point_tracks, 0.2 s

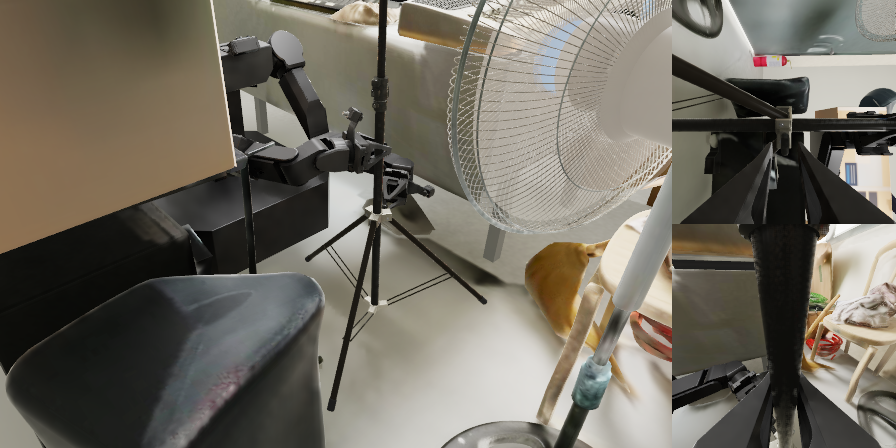R 115 -178 1188, 92 -15 35, 38 53 -76, 20. L 138 -58 1342, -35 55 -76, -2 -81 -58, 28. Camera 394, 0 -83 -56
0: (337.8, 153.6, 1.145)
1: (380.8, 145.1, 1.203)
2: (388.5, 152.2, 1.172)
10: (399.2, 180.5, 1.433)
11: (388.2, 194.6, 1.328)
12: (387.4, 209.7, 1.356)

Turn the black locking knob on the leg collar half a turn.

0: (337.8, 153.6, 1.145)
1: (382.7, 146.9, 1.195)
2: (386.5, 150.4, 1.180)
10: (395.9, 184.6, 1.417)
11: (383.7, 198.8, 1.312)
12: (382.9, 214.0, 1.340)
